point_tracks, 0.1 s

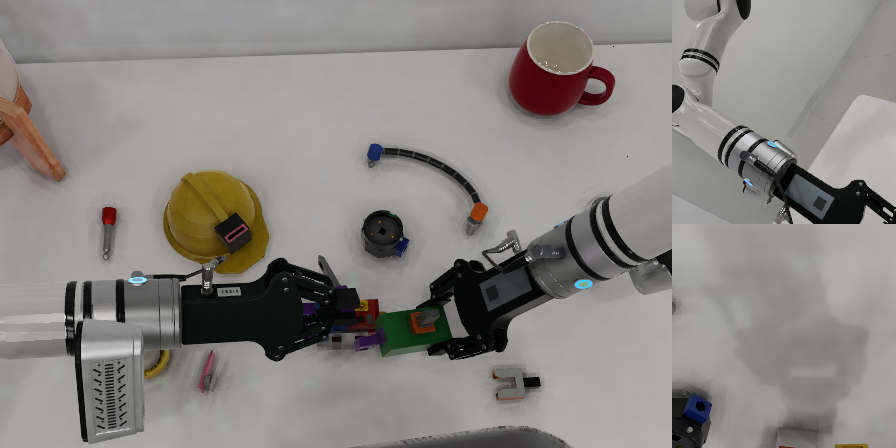R 99 100 721, -60 44 67, 22 89 -40, 36. L 7 70 622, 97 -2 25, -12 85 52, 12. Camera 775, 0 -43 -90
0: (532.7, 277.9, 0.641)
1: (429.8, 299.8, 0.732)
2: (445.4, 353.8, 0.710)
10: (200.1, 314.3, 0.592)
11: (342.2, 321.8, 0.630)
12: (346.8, 292.3, 0.614)

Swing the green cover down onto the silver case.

0: (524.1, 270.5, 0.650)
1: (414.9, 290.0, 0.731)
2: (422.1, 333.0, 0.713)
10: (184.7, 308.3, 0.605)
11: (321.4, 316.5, 0.649)
12: (325.1, 296.4, 0.641)
